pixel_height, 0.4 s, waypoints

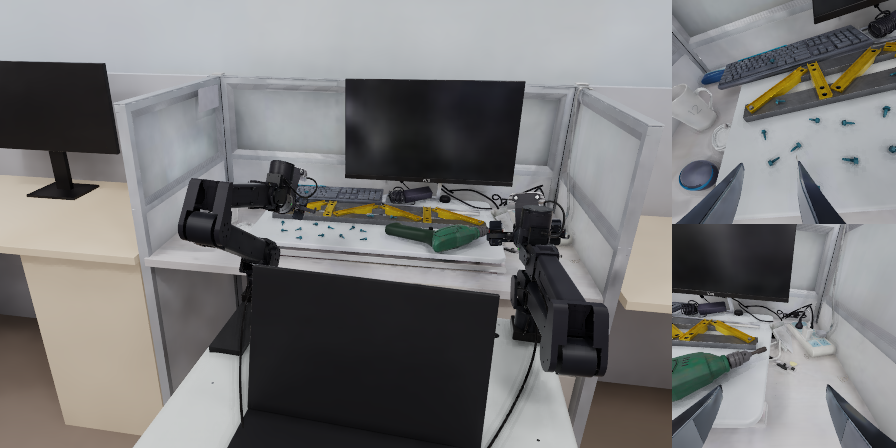R 459 482 1133, 21 11 97, 98 -11 -19, 88. L -128 494 1293, 8 44 89, 95 23 -19, 44. Camera 593, 0 39 92, 100 -1 0

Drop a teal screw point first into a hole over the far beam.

L294210077463514538478
